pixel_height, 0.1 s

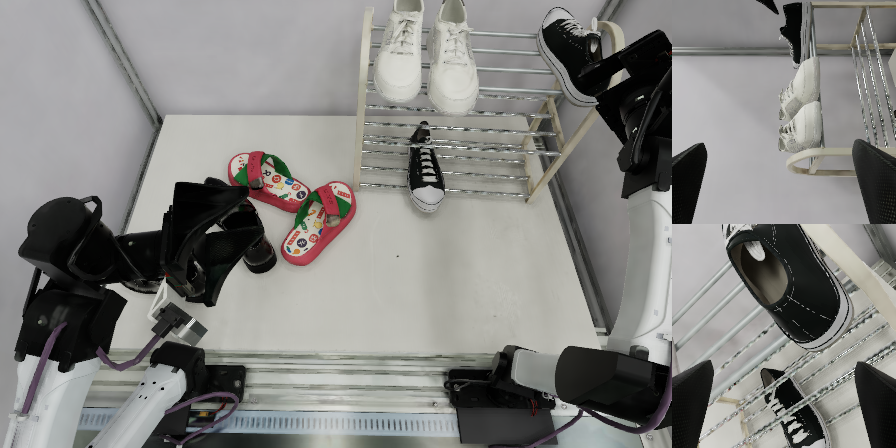R 428 424 499, 33 23 92, 71 58 -40, 85. L -116 422 258, 99 -2 12, 3 100 0, 86. Camera 861, 0 86 51, 100 1 0

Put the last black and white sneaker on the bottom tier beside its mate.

R607086444506516526501 L247219439500500500501
